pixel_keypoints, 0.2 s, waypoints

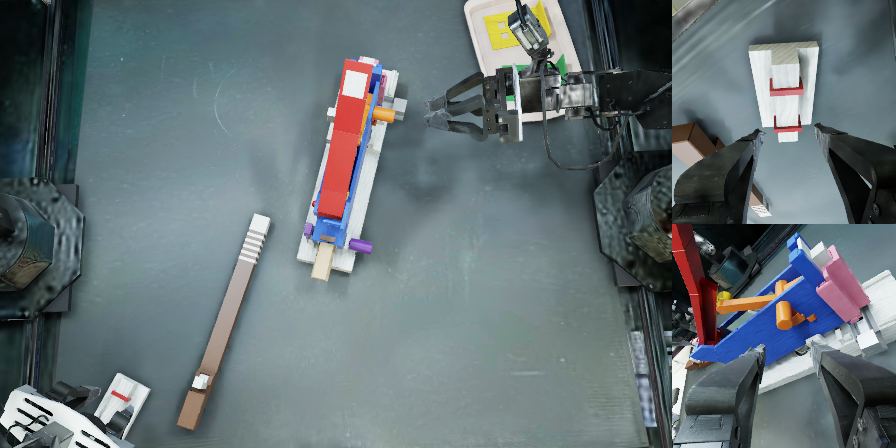R 126 -144 792, -97 4 24, 18 -56 81, 31. L -292 230 793, 12 0 99, -90 -43 11, 38. Camera 874, -1 -24 -97

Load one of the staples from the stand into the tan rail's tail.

R693324500596348498598321502 L230807511260745510301777510
